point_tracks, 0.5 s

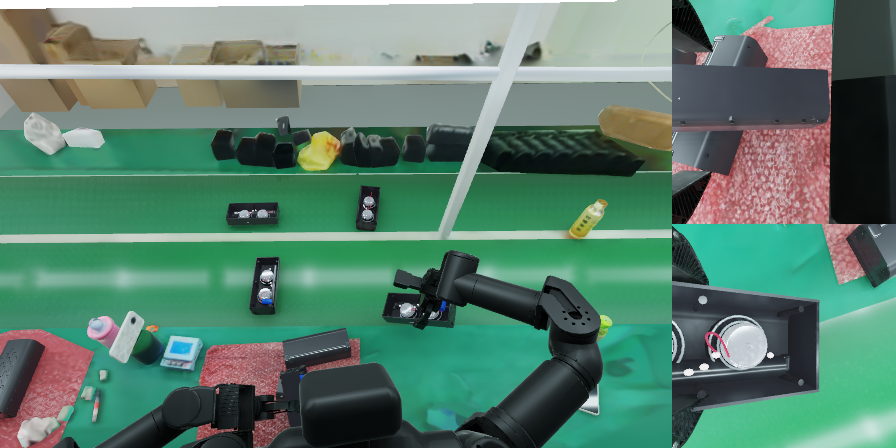R 271 285 1179, -10 57 82, 30 -77 57, 92. L -142 511 991, 39 43 81, -92 27 29, 101. Camera 1244, -1 -64 -77
0: (430.5, 296.3, 1.081)
1: (415.9, 327.0, 1.147)
2: (421.8, 296.0, 1.211)
10: (260.1, 408.8, 0.894)
11: (265.7, 412.2, 1.009)
12: (304.1, 406.9, 0.974)

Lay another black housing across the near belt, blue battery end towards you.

0: (428.2, 288.5, 1.113)
1: (412.0, 306.1, 1.208)
2: (423.3, 290.0, 1.234)
10: (261.3, 415.7, 0.893)
11: (267.5, 419.3, 1.007)
12: (305.7, 413.8, 0.971)
